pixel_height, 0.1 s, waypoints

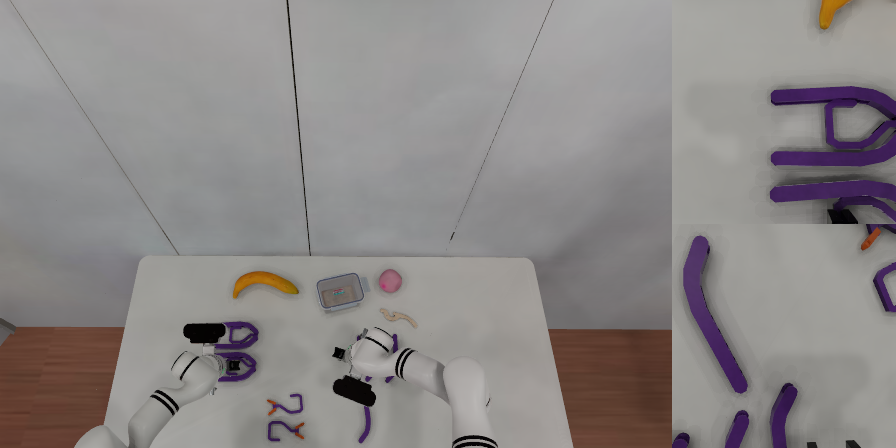R 40 1297 335, -15 97 18, -93 -20 30, 27. L -276 1331 329, 1 96 28, 100 -2 1, 5. Camera 1351, 1 87 50, 100 -1 0

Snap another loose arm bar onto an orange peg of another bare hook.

R357353052507476481499 L227365016499501500495
